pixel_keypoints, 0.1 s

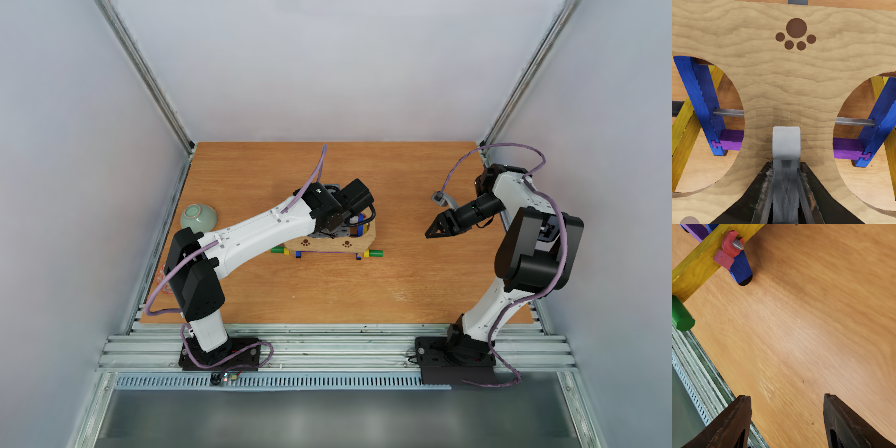R 268 27 829, -67 46 59, 64 -6 77, 39. L -23 3 786, -6 6 100, 100 -1 6, 12. Camera 858, 0 -51 -86

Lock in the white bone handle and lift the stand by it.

R635484500592516504598513496 L492489477496491480488492482
